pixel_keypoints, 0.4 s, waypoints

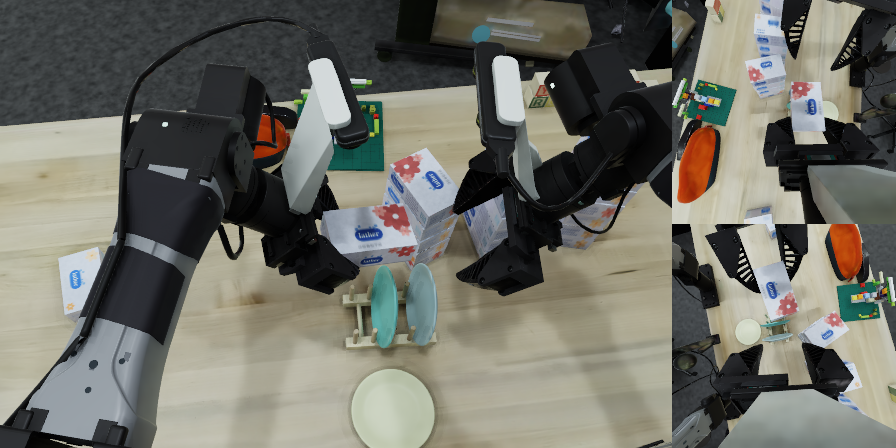R 145 15 621, -60 40 69, 7 -84 54, 84. L 11 18 615, 63 29 71, 23 81 -54, 59. Camera 768, 0 -49 -87

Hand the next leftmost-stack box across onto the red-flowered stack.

R699434503618568496600457485 L446456485527547489519476471
